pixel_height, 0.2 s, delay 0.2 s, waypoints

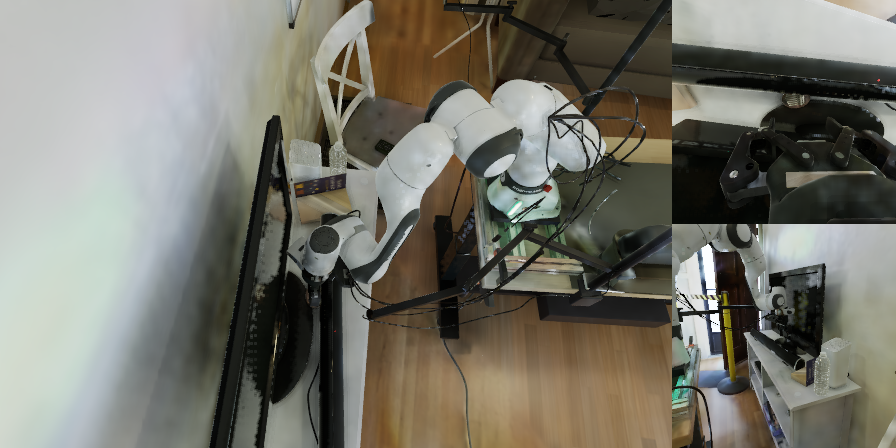R -78 1196 394, -16 99 -1, 10 1 -99, 88. Camera 1309, 0 89 45, 100 0 0

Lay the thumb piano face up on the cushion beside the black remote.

R311289095497503498500
